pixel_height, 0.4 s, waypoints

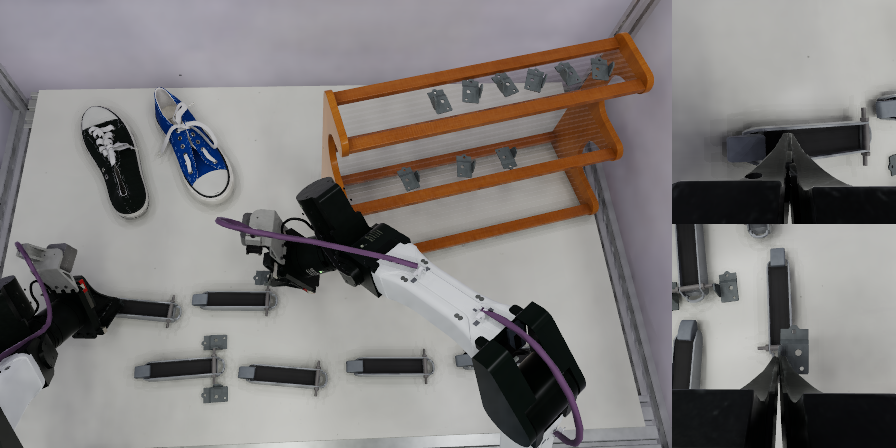R -69 893 309, -80 60 -1, 5 9 99, 2. L -338 970 292, 36 57 74, 90 -43 -10, 0. Camera 1003, 3 91 42, 100 -4 0

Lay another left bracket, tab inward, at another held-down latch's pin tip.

R184276081506505503498 L117307025495499500500
